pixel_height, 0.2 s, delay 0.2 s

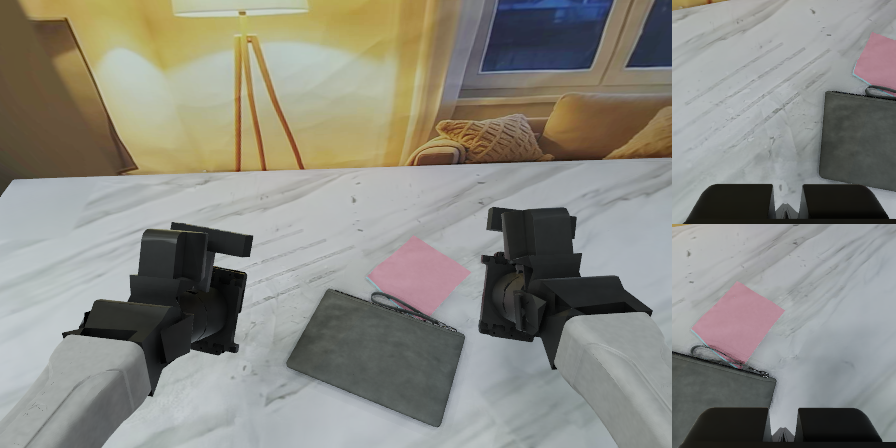R 206 550 360, 9 75 66, 99 2 -17, 0. L -156 560 356, 16 72 67, 97 1 -24, 0. Camera 696, -1 70 71, 100 2 0

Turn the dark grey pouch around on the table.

R482318102489512500500 L262321095495515501500
